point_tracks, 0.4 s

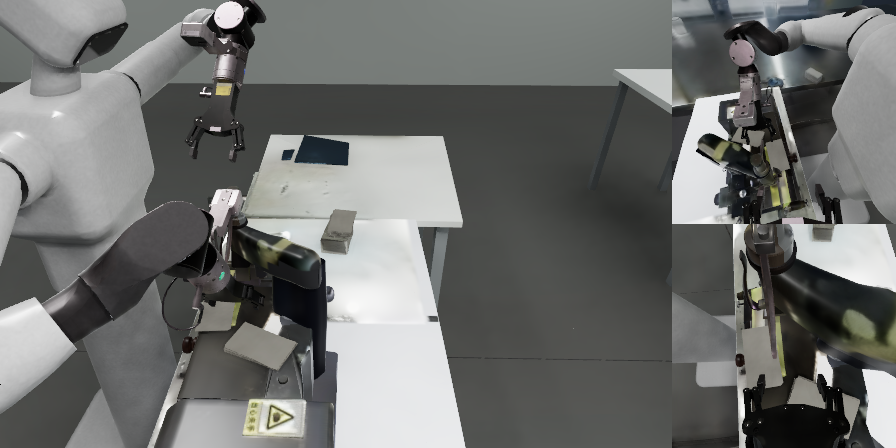R -177 133 867, 6 42 90, 99 6 -9, 71. L -226 -132 922, -14 97 -20, -98 -10 17, 70. Camera 790, 0 -84 -54
0: (214.4, 278.5, 0.758)
1: (208.5, 298.9, 0.871)
2: (259.4, 302.9, 0.862)
10: (225.3, 92.8, 0.946)
11: (190.8, 150.5, 0.929)
12: (236.4, 154.4, 0.914)

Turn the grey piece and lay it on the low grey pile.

0: (208.0, 277.3, 0.781)
1: (197.7, 301.4, 0.888)
2: (248.6, 301.9, 0.888)
10: (225.1, 93.1, 0.946)
11: (190.4, 150.8, 0.930)
12: (236.5, 154.8, 0.914)
